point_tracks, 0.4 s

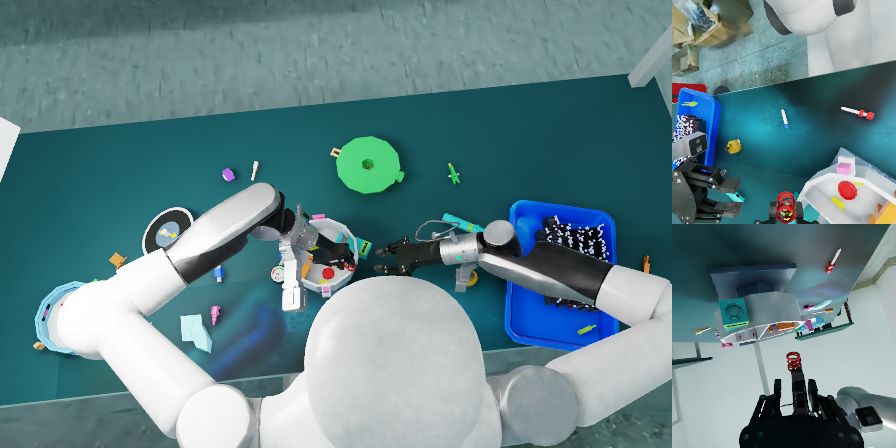R 102 80 1099, -88 17 44, -12 81 -57, 31. L 19 86 1112, 57 42 71, -82 24 52, 21. Camera 1260, -1 -36 -93
0: (436.7, 252.5, 1.046)
1: (384.0, 250.8, 1.114)
2: (382.3, 271.0, 1.084)
10: (312.1, 241.7, 1.027)
11: (337.2, 264.9, 1.122)
12: (352.7, 261.3, 1.101)

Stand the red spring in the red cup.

0: (441.5, 225.1, 1.019)
1: (392.4, 232.1, 1.101)
2: (388.9, 249.7, 1.066)
10: (317.3, 242.8, 1.020)
11: (332.0, 263.3, 1.126)
12: (340.6, 262.1, 1.121)
